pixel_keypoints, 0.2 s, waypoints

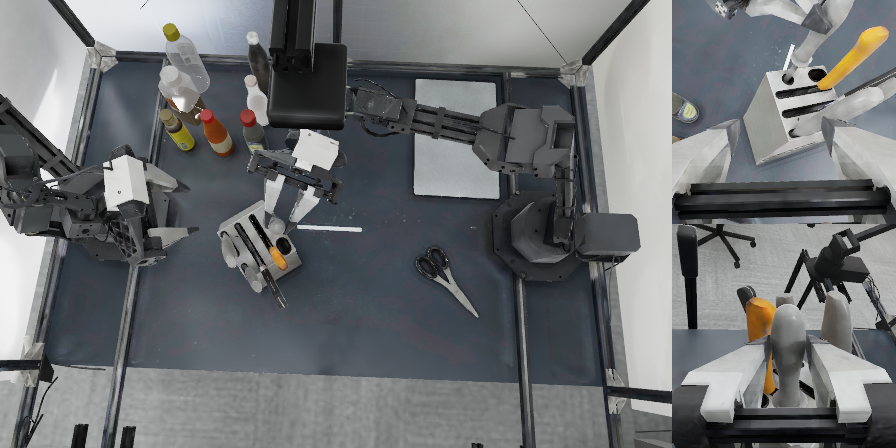R -94 1 742, -36 93 10, -91 -33 -26, 26. L -232 -20 710, 69 -3 73, 27 94 -21, 61. Camera 1037, 0 -26 -96

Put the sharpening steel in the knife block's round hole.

R465400538446504535435498545 L268483501355521499345442500
